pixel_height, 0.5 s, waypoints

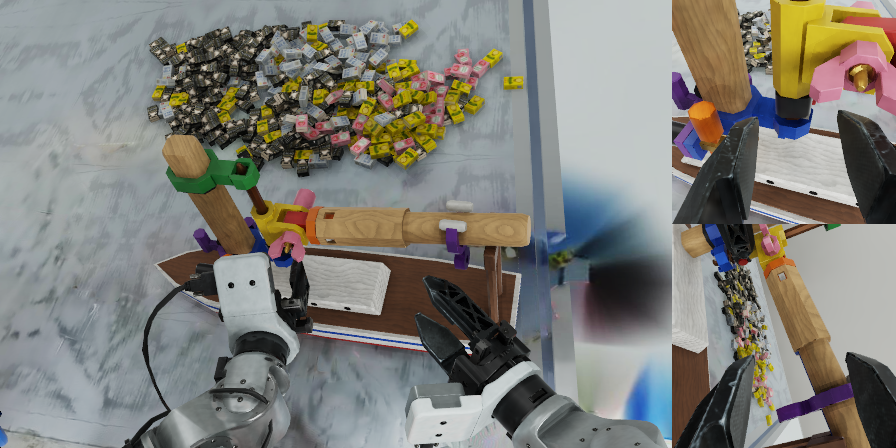R -35 551 286, -59 -3 81, 29 -94 18, 49. L -191 586 366, 0 26 97, 100 0 0, 41. Camera 717, -17 81 56, 98 21 0

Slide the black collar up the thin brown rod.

R428312161498500501501 L277259126499500500499
